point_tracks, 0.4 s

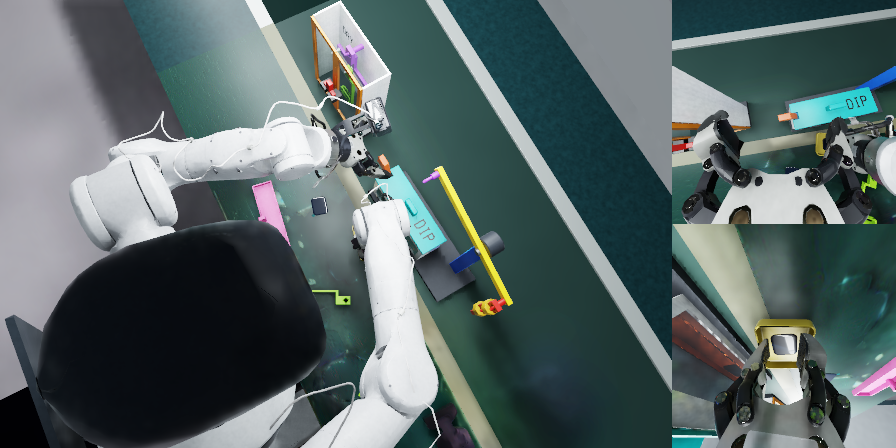R 87 51 1218, 0 23 97, -97 24 -6, 39. L 97 -164 1075, 76 -11 64, 32 92 -22, 120. Camera 1213, 0 -23 -97
0: (375.3, 234.4, 1.101)
1: (383.1, 241.9, 1.220)
2: (359.9, 247.8, 1.216)
10: (338.9, 148.8, 0.998)
11: (391.7, 177.4, 1.060)
12: (369.8, 119.8, 1.090)

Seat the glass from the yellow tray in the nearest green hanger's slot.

0: (374.6, 234.6, 1.106)
1: (382.3, 242.1, 1.224)
2: (359.5, 248.0, 1.221)
